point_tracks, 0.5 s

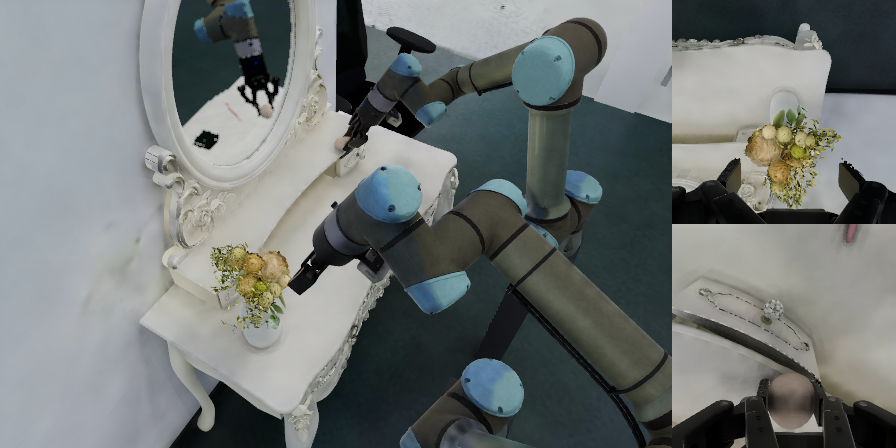R 33 -243 1554, -51 56 66, 3 77 -64, 40. L -51 75 910, -40 37 84, -50 67 -54, 87. Camera 1158, 1 -64 -77
0: (368.7, 115.5, 1.476)
1: (346.4, 136.7, 1.573)
2: (347.3, 150.0, 1.535)
10: (334.6, 243.2, 0.810)
11: (290.5, 288.9, 0.881)
12: (323.0, 245.1, 0.939)

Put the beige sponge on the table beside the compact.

0: (372.0, 109.3, 1.439)
1: (349.1, 134.7, 1.528)
2: (350.4, 143.2, 1.504)
